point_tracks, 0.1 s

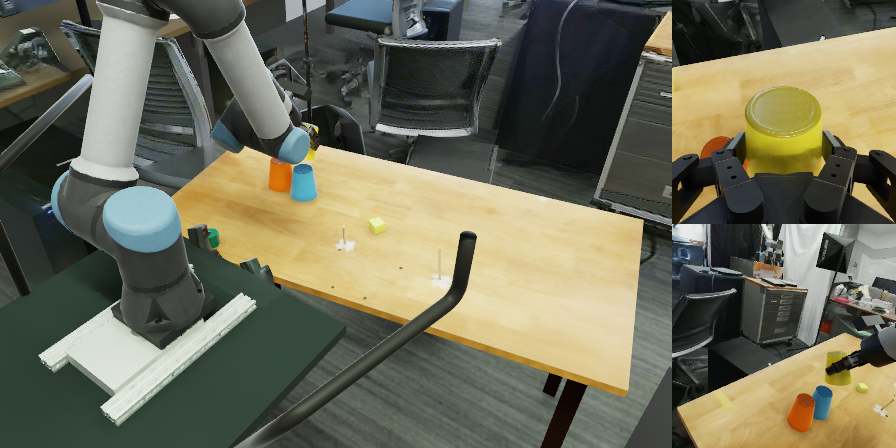R -84 -215 1486, 34 36 87, 81 36 -47, 66. Camera 909, 0 -79 -61
0: (284.1, 117.0, 1.382)
1: (290.9, 136.5, 1.507)
2: (316.6, 146.2, 1.466)

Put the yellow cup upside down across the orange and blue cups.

0: (281.6, 117.3, 1.382)
1: (295.2, 137.8, 1.498)
2: (308.8, 142.9, 1.476)
